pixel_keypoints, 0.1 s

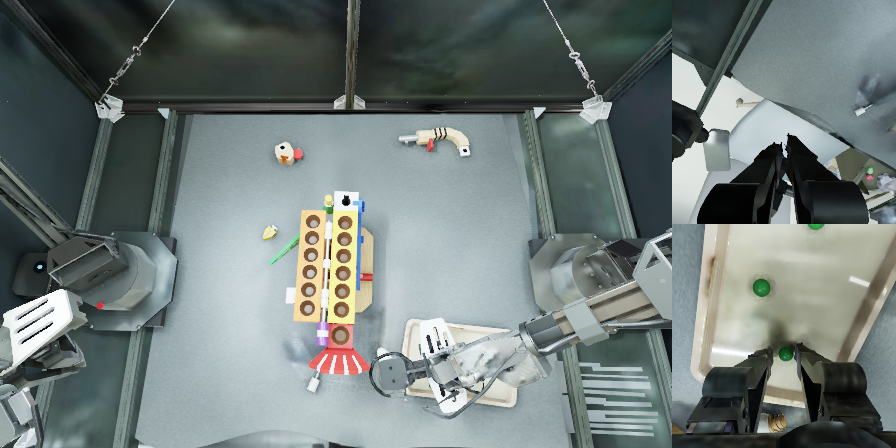R 188 270 765, -1 32 95, 17 93 -31, 18. L -325 172 485, 18 54 82, 82 -54 17, 0. Camera 828, 0 -32 -95

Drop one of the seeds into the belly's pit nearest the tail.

R613708500594698496597714504 L152661499247700500232714500
